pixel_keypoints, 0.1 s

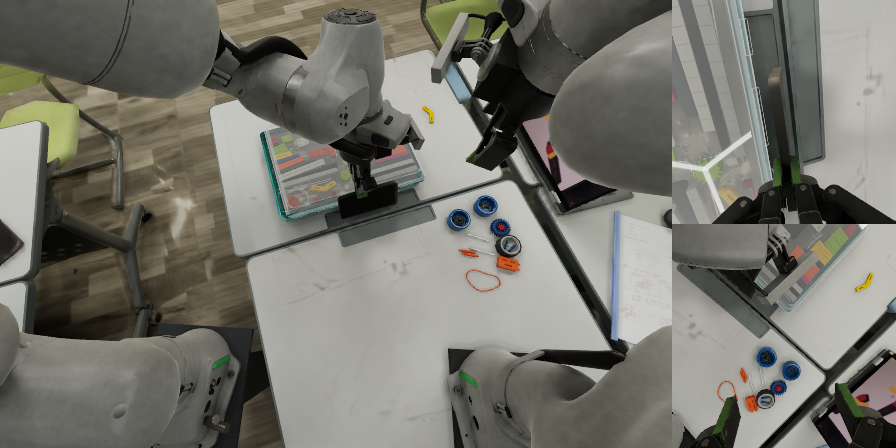R 228 -136 474, 0 19 98, 37 -91 17, 88. L 55 -74 667, 10 56 82, 28 78 -57, 10. Camera 693, -3 -34 -94

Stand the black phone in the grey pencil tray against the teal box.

R712285443647411455669321459 L522389500526456504523445496
